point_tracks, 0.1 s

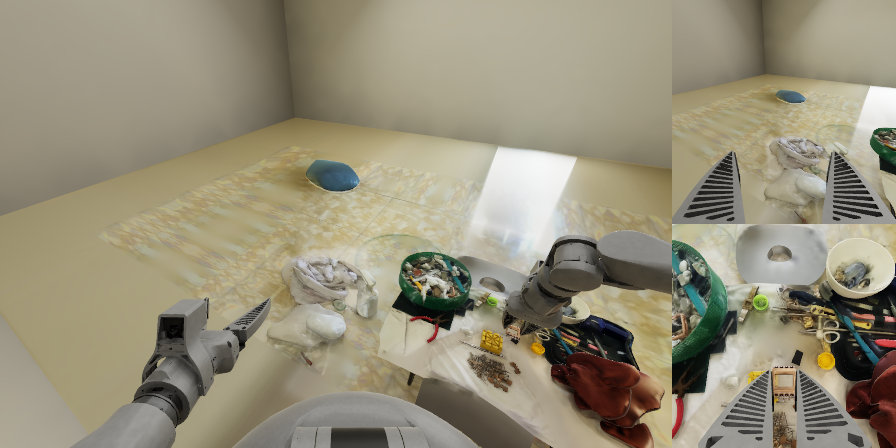R 485 280 736, 17 64 75, 86 27 -43, 29. L -204 165 560, 3 -23 97, 100 0 -3, 119. Base. Camera 737, -2 -83 -56
0: (531.1, 309.3, 0.646)
1: (504.4, 323.3, 0.746)
2: (525.2, 331.2, 0.725)
10: (208.7, 341.4, 0.444)
11: (270.4, 304.0, 0.558)
12: (204.1, 303.5, 0.563)
base: (0.000, 0.000, 0.000)

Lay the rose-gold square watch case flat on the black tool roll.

0: (550.8, 308.9, 0.642)
1: (522.3, 323.3, 0.741)
2: (542.1, 330.9, 0.721)
10: (208.7, 341.4, 0.444)
11: (270.4, 304.0, 0.558)
12: (204.1, 303.6, 0.563)
